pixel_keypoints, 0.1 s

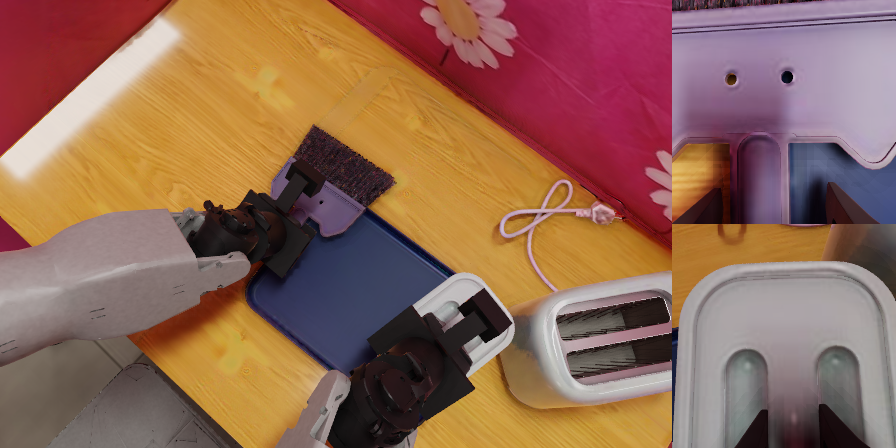R 126 131 665, 48 -13 87, 59 78 -21, 23. L -64 4 820, 29 -8 95, 77 61 -18, 46. Camera 819, 0 -27 -96

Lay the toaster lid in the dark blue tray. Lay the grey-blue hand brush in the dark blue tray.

R570724500603659496614680504 L420517500472524500439484499
